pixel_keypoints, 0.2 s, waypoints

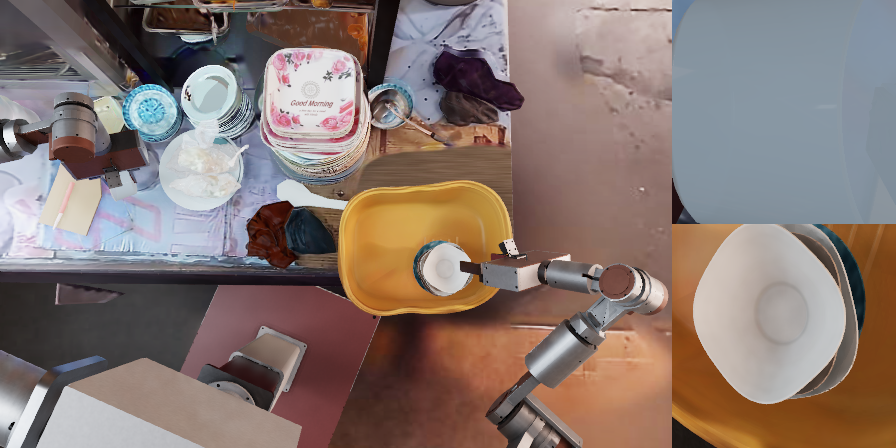R 305 82 1112, -52 -5 85, 85 -14 51, 84. L -485 -101 1196, -10 35 93, -95 23 -19, 48. Camera 1258, 0 -12 -99

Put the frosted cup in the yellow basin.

R691568500627564502660551499 L272396500274439500301430499
